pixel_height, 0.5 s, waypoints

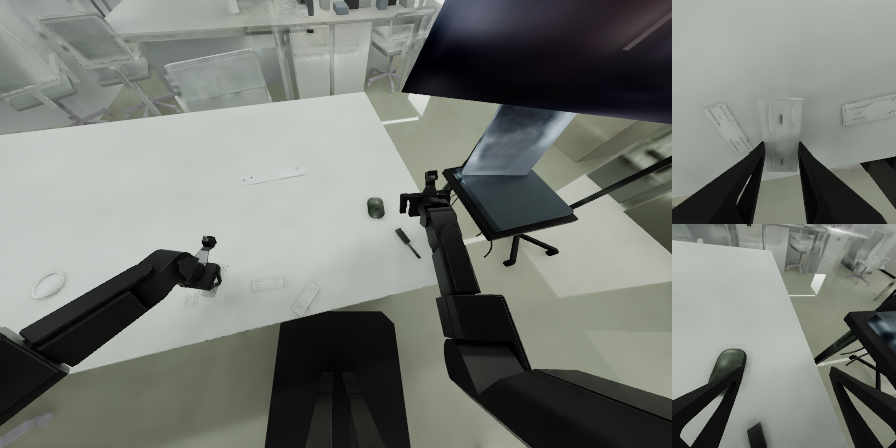R 285 504 395, 8 51 85, 99 -15 0, 99. L -368 586 127, -1 100 -1, 99 1 -12, 38. Base. Camera 650, 1 87 49, 100 -1 0

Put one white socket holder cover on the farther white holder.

R418195147 L174295070501465499489 B500500500
